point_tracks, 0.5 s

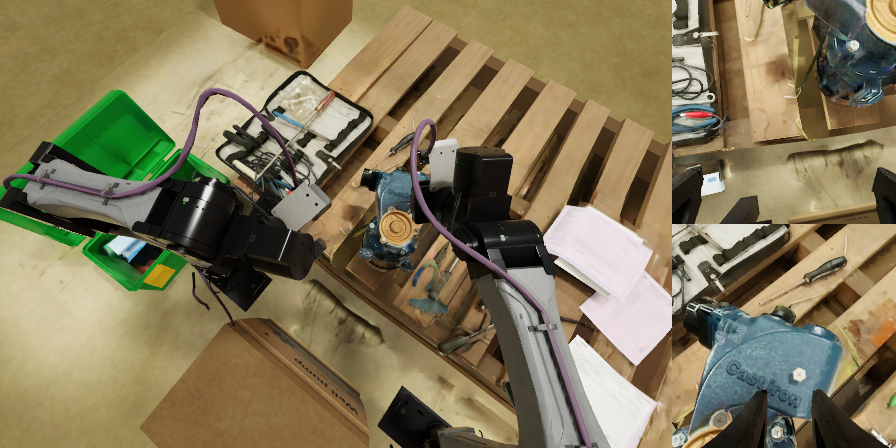R 169 -70 564, -12 -39 91, 98 -17 5, 23. L -60 5 534, 40 -12 91, 68 70 -21, 89. Camera 768, 0 -32 -95
0: (453.3, 209.0, 0.455)
1: (412.4, 189.6, 0.563)
2: (433.7, 186.0, 0.566)
10: (261.9, 237.1, 0.425)
11: (323.2, 248.3, 0.523)
12: (284.3, 206.4, 0.546)

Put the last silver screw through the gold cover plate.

0: (454.1, 201.2, 0.469)
1: (413.2, 182.4, 0.576)
2: (434.2, 178.4, 0.578)
10: (262.0, 237.0, 0.425)
11: (323.5, 248.4, 0.522)
12: (284.3, 206.3, 0.546)
